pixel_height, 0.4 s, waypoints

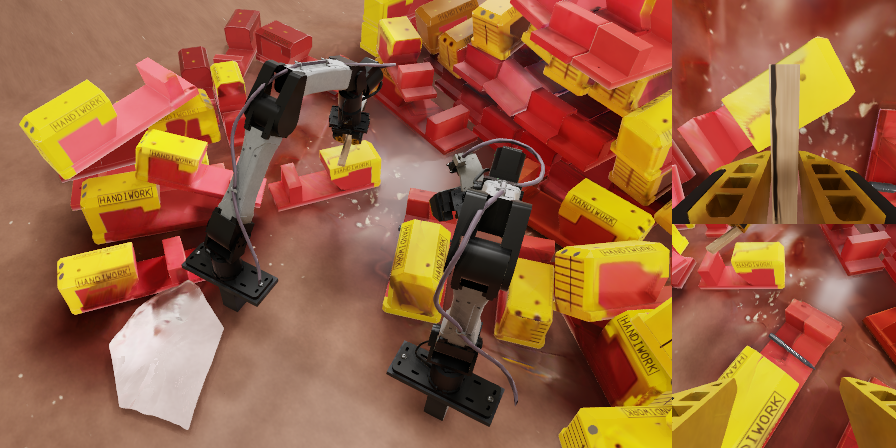R 263 862 878, -29 66 70, 93 1 37, 80. L 35 925 1167, 0 97 26, 98 6 -20, 18. Camera 1110, 0 73 68, 100 0 0

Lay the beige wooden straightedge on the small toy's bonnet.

R455199248500500500501 L352135161498513494486
